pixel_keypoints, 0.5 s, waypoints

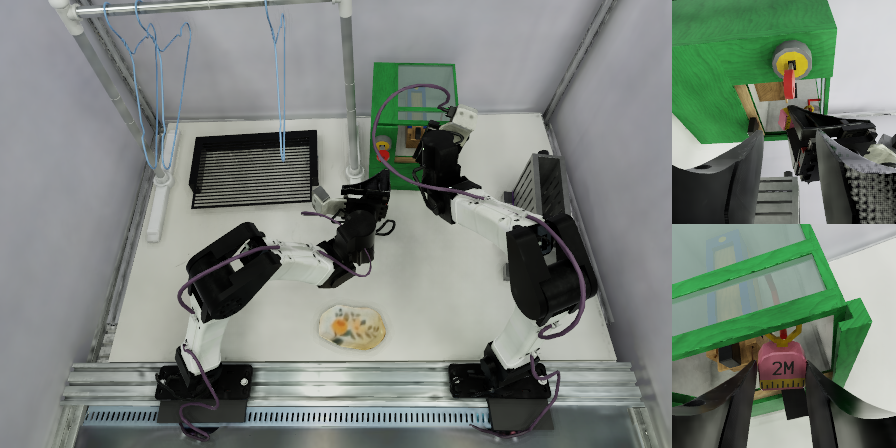R 229 -186 1008, 23 -69 68, 94 33 2, 36. L 98 -96 962, 8 -85 51, 6 -51 -86, 43. Camera 980, -4 -50 -87

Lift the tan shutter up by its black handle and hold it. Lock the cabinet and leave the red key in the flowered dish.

R595426499585370499614387499 L543505500546421497542448503
